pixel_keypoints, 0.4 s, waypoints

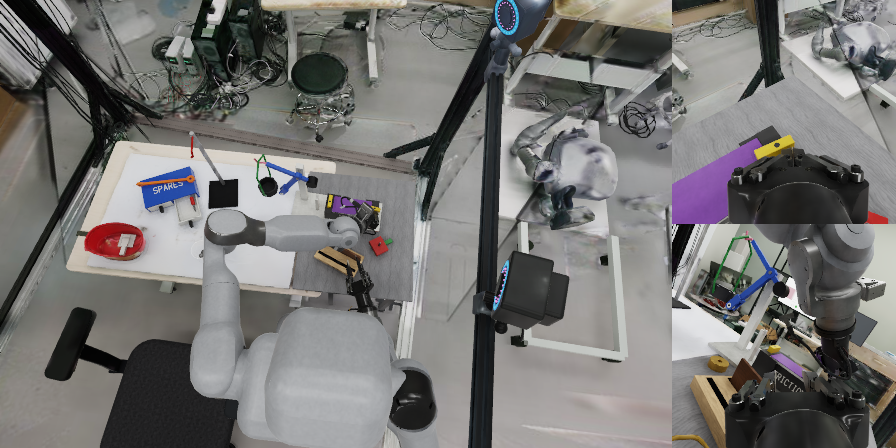R 57 128 1174, -24 -87 44, 84 -41 -36, 32. L 159 -43 1293, 46 -24 86, 75 63 -23, 0. Camera 1294, 1 -36 -93

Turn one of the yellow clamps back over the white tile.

R526603499511558498522551501 L530493501543485501539480501
